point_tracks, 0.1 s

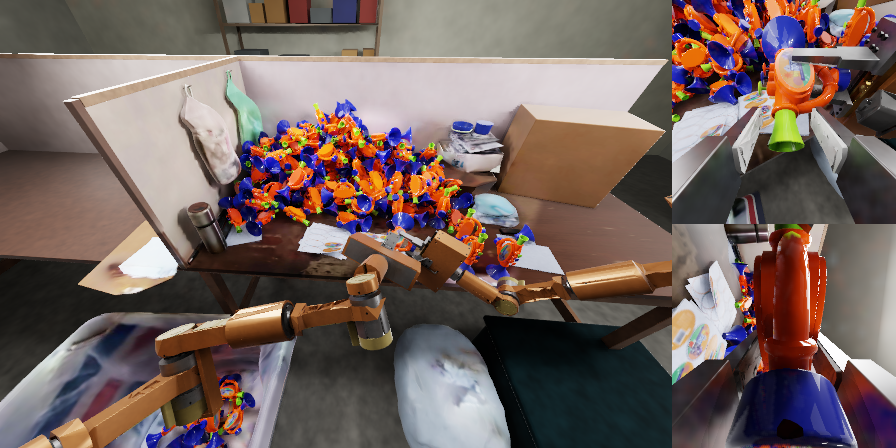R 185 45 643, -77 -52 37, 18 -73 -66, 30. L 138 66 599, 35 -8 93, 85 43 -29, 36. Base. Camera 601, 0 -76 -66
0: (441.7, 265.0, 0.599)
1: (398.5, 245.8, 0.659)
2: (405.0, 233.8, 0.626)
10: (381.1, 259.6, 0.487)
11: (398.7, 254.3, 0.591)
12: (379.2, 244.5, 0.607)
base: (0.000, 0.000, 0.000)

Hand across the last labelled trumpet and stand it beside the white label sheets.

0: (442.6, 263.6, 0.597)
1: (400.9, 241.0, 0.647)
2: (403.5, 236.1, 0.634)
10: (380.6, 259.1, 0.478)
11: (398.2, 253.9, 0.583)
12: (378.5, 244.2, 0.598)
